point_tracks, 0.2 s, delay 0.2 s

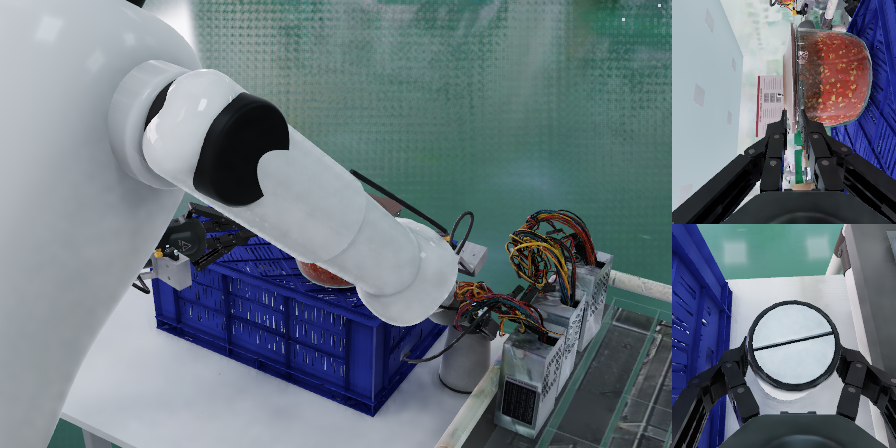R 239 183 1463, 38 35 85, 83 27 -48, 75. L -130 5 1360, 94 -16 30, -1 88 48, 12. Camera 978, 0 -87 -49
0: (453.7, 310.2, 1.361)
1: (447.4, 319.1, 1.486)
2: (496.7, 337.1, 1.440)
10: (183.0, 238.9, 1.324)
11: (256.6, 235.7, 1.367)
12: (255.8, 218.4, 1.352)

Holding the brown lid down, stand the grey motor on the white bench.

0: (453.5, 311.1, 1.361)
1: (443.1, 318.5, 1.491)
2: (501.4, 340.1, 1.435)
10: (183.0, 238.8, 1.324)
11: (256.5, 235.6, 1.368)
12: (255.8, 218.4, 1.352)
